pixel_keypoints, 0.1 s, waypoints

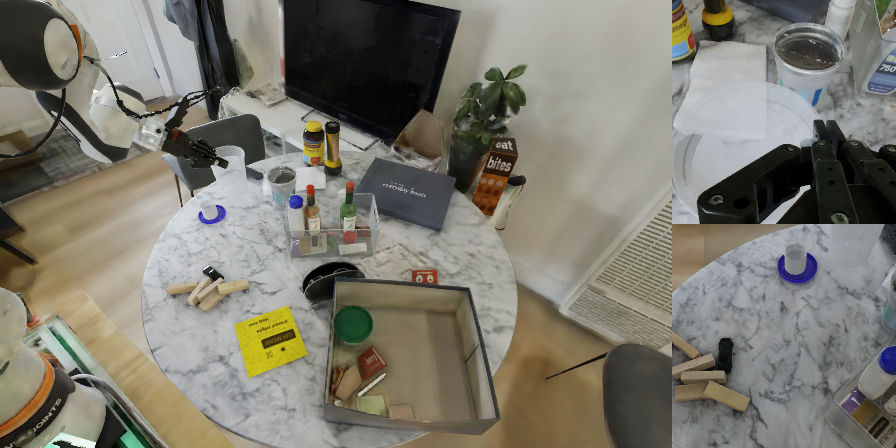R -334 -179 972, 81 34 48, 14 67 -73, 5. Camera 736, 1 -71 -70

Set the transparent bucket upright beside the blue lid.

R351394529392418526391423533
